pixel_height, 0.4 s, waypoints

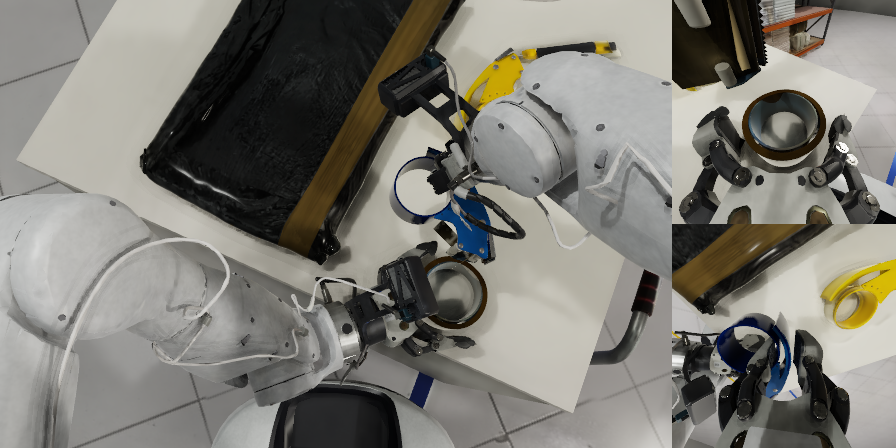R 136 631 228, -14 97 21, 81 -1 59, 25. L 155 724 92, 92 19 34, 34 0 -94, 119. Camera 760, 0 97 25, 100 0 0

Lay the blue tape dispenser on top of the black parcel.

R334114127500499501475 L414305066500499500501
